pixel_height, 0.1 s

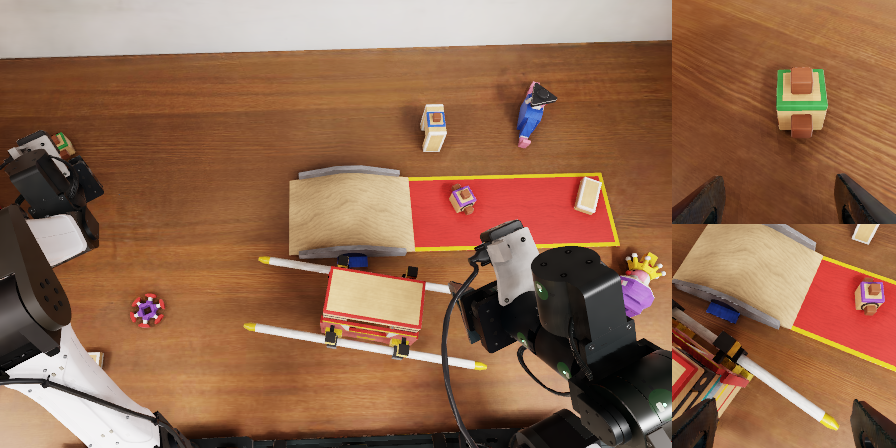R 182 588 154, -28 75 60, 91 0 42, 65. L -483 755 392, -48 54 69, 83 3 55, 54. Camera 793, 0 93 36, 100 0 0

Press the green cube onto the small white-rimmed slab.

R478280206500500500501 L060159042506501500499
